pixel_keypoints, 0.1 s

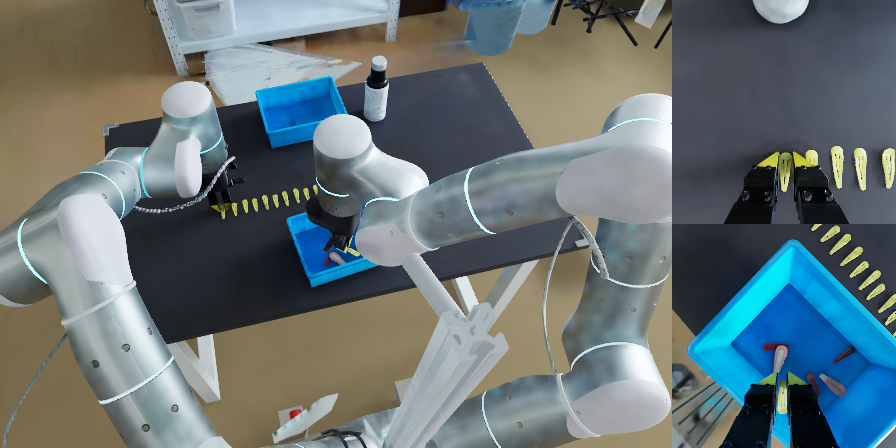R 19 50 1167, 2 54 84, 44 -76 48, 8. L -292 -47 1306, 0 54 84, 98 -17 11, 12. Camera 1091, 0 -53 -85

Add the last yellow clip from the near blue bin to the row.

R506481481504531485508520482 L377430500391471500382474500
